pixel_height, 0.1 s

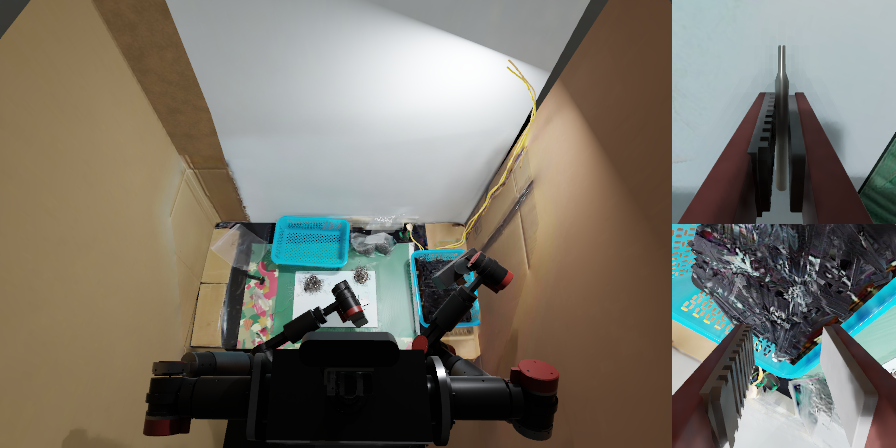R 333 1205 505, -2 96 29, -80 15 -58, 30. L 49 1367 430, 20 98 8, 42 -1 -91, 5. Camera 1381, -2 87 50, 100 2 0

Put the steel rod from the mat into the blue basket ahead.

R446273177500500500501 L357310032500500500495
